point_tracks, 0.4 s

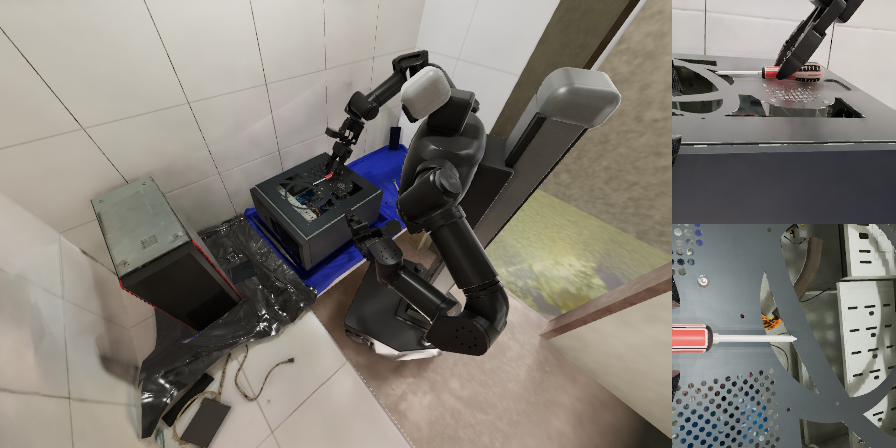R -30 -241 1172, -44 78 44, -58 -62 53, 42. L 44 -37 968, -32 -46 83, 23 81 54, 25. Camera 944, 1 -65 -76
0: (340.8, 153.4, 1.119)
1: (333.5, 178.7, 1.156)
2: (326.5, 172.3, 1.188)
10: (358.3, 229.0, 0.869)
11: (347.7, 219.5, 0.980)
12: (345.5, 210.5, 0.956)

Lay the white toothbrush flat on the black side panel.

0: (341.8, 149.3, 1.106)
1: (334.4, 175.1, 1.142)
2: (327.3, 168.8, 1.175)
10: (358.3, 228.9, 0.869)
11: (347.7, 219.4, 0.980)
12: (345.5, 210.5, 0.956)
